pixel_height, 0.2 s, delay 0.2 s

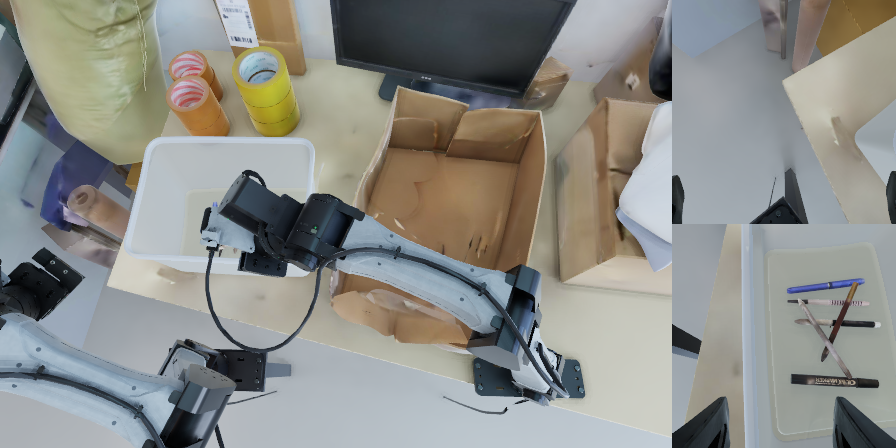R -190 627 198, -58 80 14, 12 -9 99, 52. L -486 560 106, -40 86 32, 62 0 78, 98. Camera 852, -7 93 35, 100 7 0

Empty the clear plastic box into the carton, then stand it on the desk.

R240251227503497503499 L039297292
